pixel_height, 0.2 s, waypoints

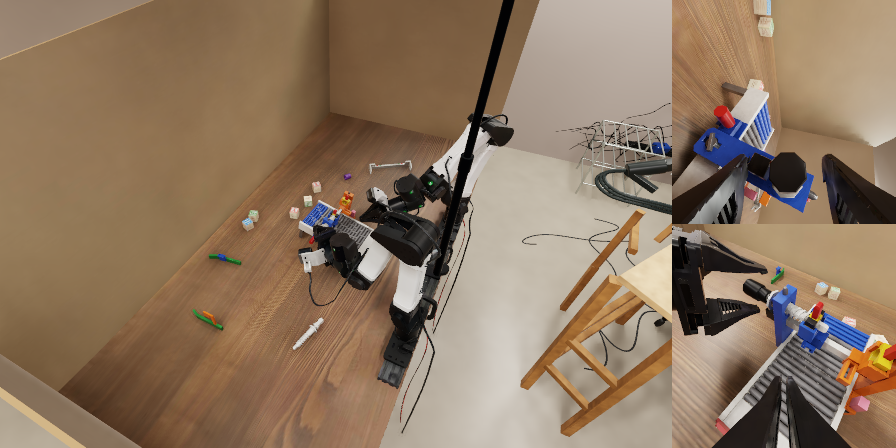R 87 887 886, -90 44 -2, -9 -14 99, 5. L -56 907 830, -48 19 86, -19 -98 11, 53. Camera 1046, 0 72 70, 100 0 0

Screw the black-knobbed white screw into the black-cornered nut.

R363219158499501500499 L319235141500500500501
